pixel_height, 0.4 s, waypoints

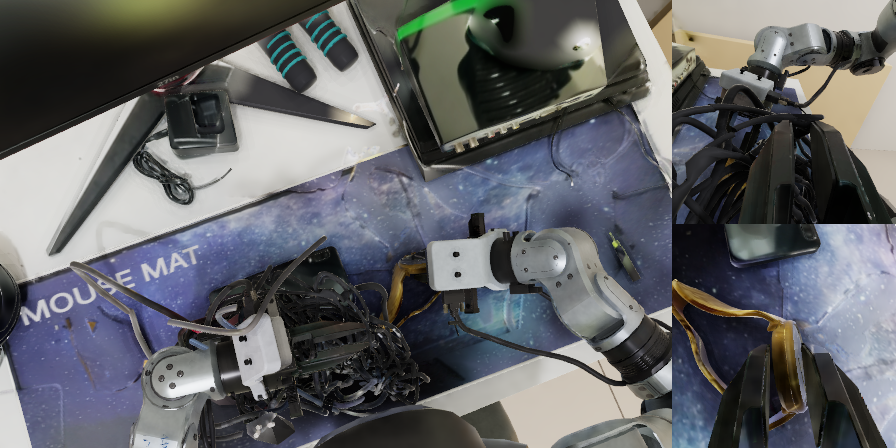R 100 805 89, -71 70 2, -6 -9 99, 16. L 21 667 6, 97 4 22, 23 -16 -96, 10. Camera 843, 0 99 17, 100 0 0

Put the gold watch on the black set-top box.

R501183153503540524484 L359338176500500500490
